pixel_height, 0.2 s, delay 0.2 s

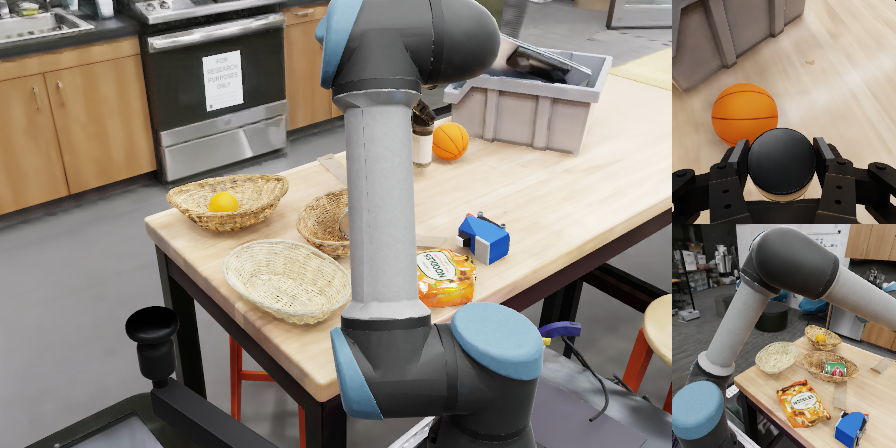R 186 558 1406, 67 70 25, 35 0 -94, 44. Camera 701, 0 51 86, 100 0 0

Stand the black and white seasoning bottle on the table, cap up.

R422117132500500500460
